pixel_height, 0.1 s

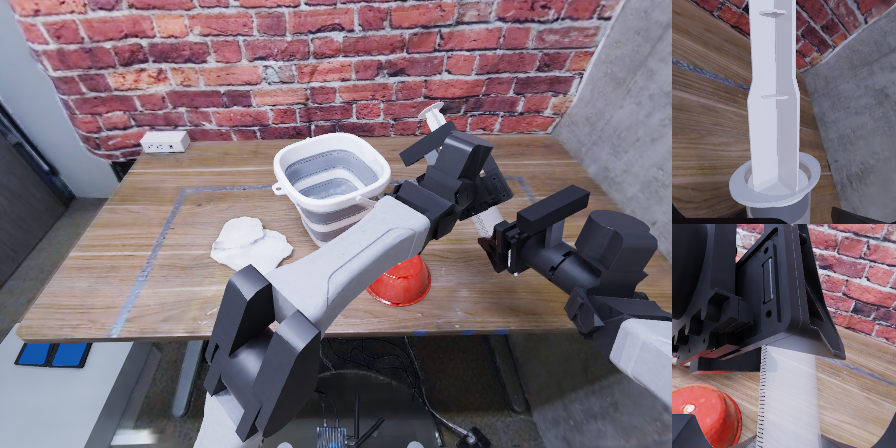R 285 450 380, -33 25 91, 90 -20 38, 45. L 264 399 427, 57 37 73, 68 -72 -16, 73. Camera 631, -1 73 68, 100 1 0

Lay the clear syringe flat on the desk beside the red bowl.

R495234190502500501486 L472207232498498503501
